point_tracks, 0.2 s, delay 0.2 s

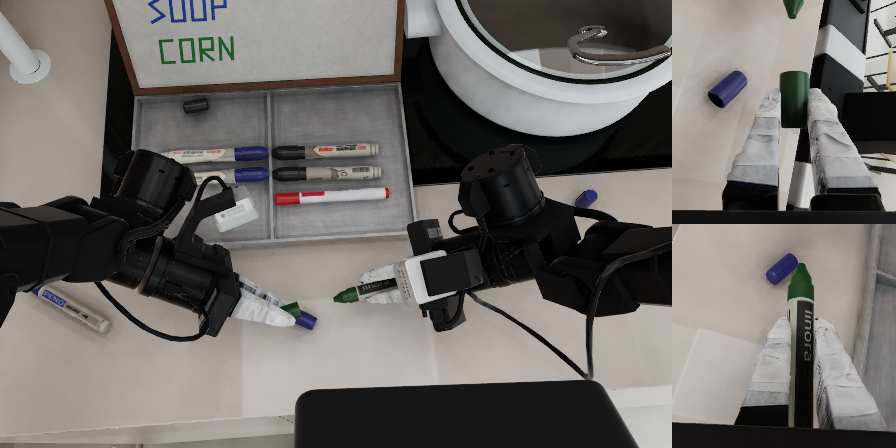R 40 70 618, -83 27 48, -25 -96 10, 15. L -59 91 606, 85 37 39, 24 38 -89, 17. Camera 684, 0 -35 -94
0: (480.4, 262.8, 0.560)
1: (377.9, 305.4, 0.617)
2: (369.4, 273.3, 0.620)
10: (171.1, 272.6, 0.560)
11: (283.1, 320.0, 0.590)
12: (277.6, 301.8, 0.623)

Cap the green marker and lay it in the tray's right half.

0: (467.2, 264.0, 0.558)
1: (363.9, 301.2, 0.614)
2: (358.6, 283.1, 0.616)
10: (176.8, 268.9, 0.562)
11: (286.5, 314.1, 0.597)
12: (284.0, 304.3, 0.615)
